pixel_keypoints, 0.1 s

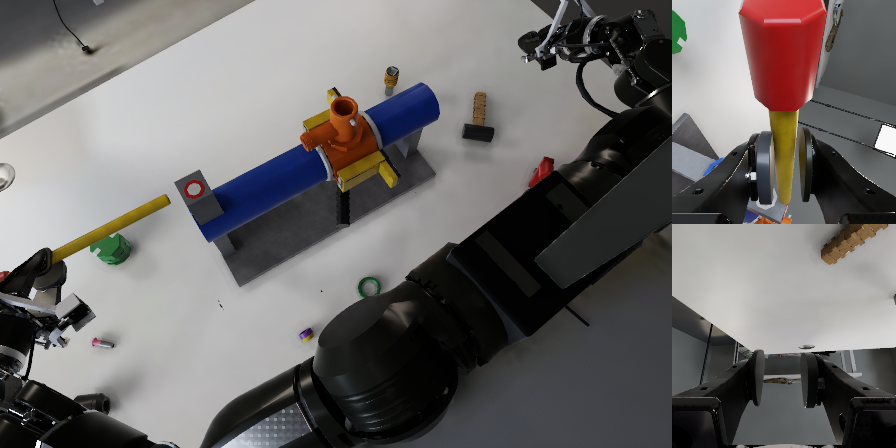R 369 -346 887, -35 -40 85, -89 41 -17, 35. L -380 50 629, 2 -75 66, -20 -65 -73, 16. Camera 852, 0 -37 -93

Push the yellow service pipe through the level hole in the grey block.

R746233500707218500683233500 L187683523222554529232568511
